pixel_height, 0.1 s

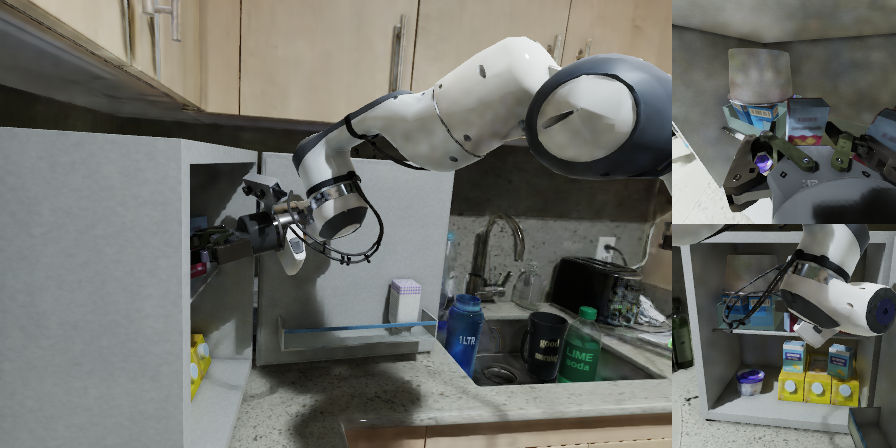R -249 160 573, -83 18 -53, -54 0 84, 87. Camera 489, 1 17 99, 100 -6 0

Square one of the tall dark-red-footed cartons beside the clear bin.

R171255324501503500501
